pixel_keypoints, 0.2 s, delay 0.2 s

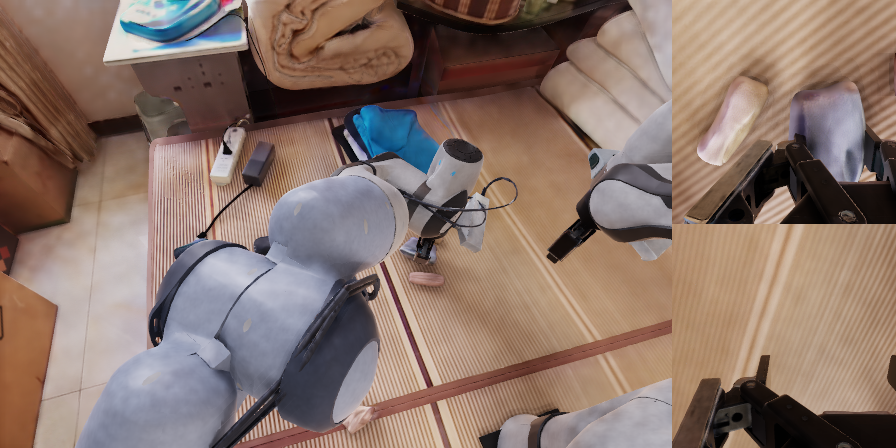R 463 50 729, 1 57 82, -81 48 -33, 88. L 211 70 892, -1 57 82, -34 77 -54, 43. Camera 794, 0 -56 -83

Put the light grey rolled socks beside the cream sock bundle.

R762485497744516499710558496 L595502503581566494588520511
